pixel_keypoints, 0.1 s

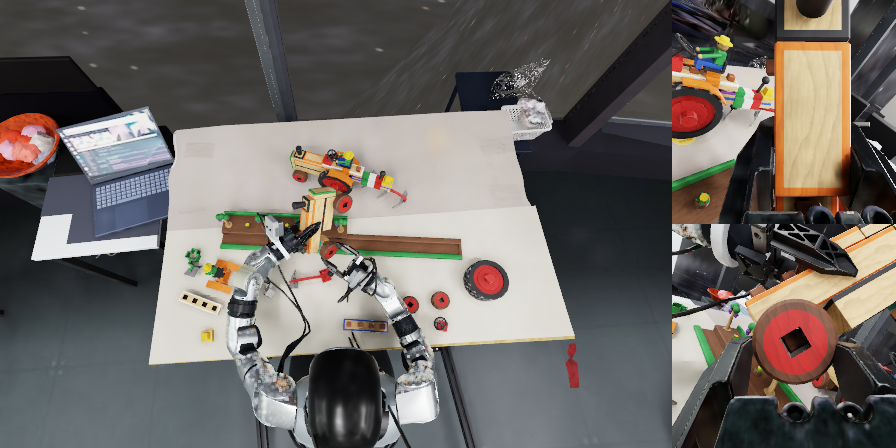R -13 74 908, -82 -58 0, 57 -80 -16, 51. L -57 -6 878, 76 -62 22, 56 45 -69, 31. Camera 1031, -2 -37 -93

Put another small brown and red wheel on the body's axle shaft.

R531581482489554496501529499 L441541501482502507475493496
